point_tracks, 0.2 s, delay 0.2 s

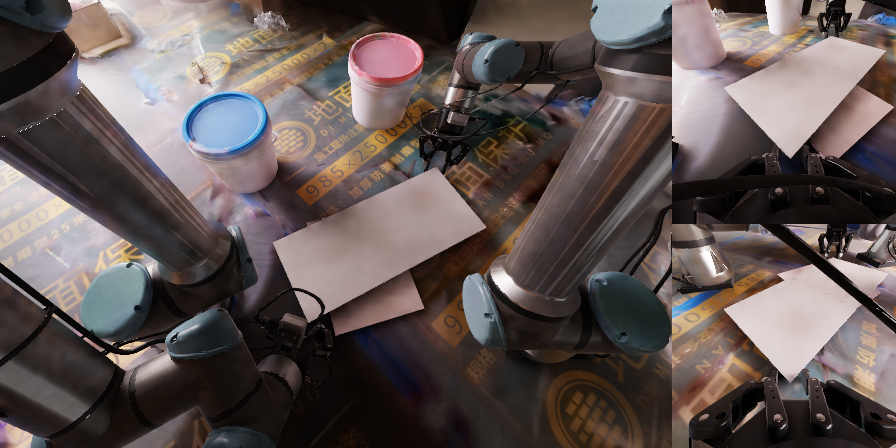R 280 -149 763, -15 85 50, -95 -26 15, 41. L -58 214 600, 19 -16 97, 95 26 -14, 41. Camera 651, -2 -43 -90
0: (449.3, 128.5, 0.704)
1: (445.0, 174.3, 0.759)
2: (423.4, 169.4, 0.768)
10: (291.6, 353.2, 0.484)
11: (323.2, 323.7, 0.596)
12: (297.8, 315.3, 0.604)

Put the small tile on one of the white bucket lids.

0: (448.0, 128.7, 0.720)
1: (444.1, 175.0, 0.757)
2: (422.9, 170.0, 0.766)
10: (289.9, 360.8, 0.488)
11: (323.5, 323.1, 0.594)
12: (298.3, 314.6, 0.603)
